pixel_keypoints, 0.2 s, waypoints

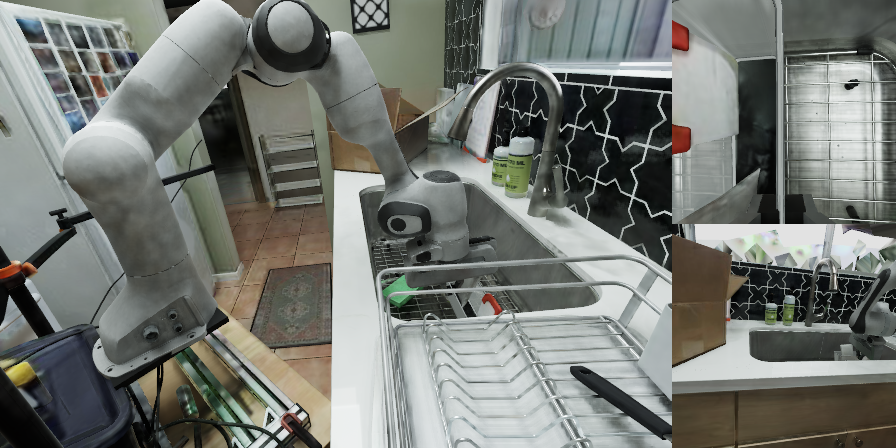R 269 153 767, 22 88 43, -97 20 10, 2. Camera 677, -12 -89 -44

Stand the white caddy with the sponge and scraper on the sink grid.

R610548514620609512613611512
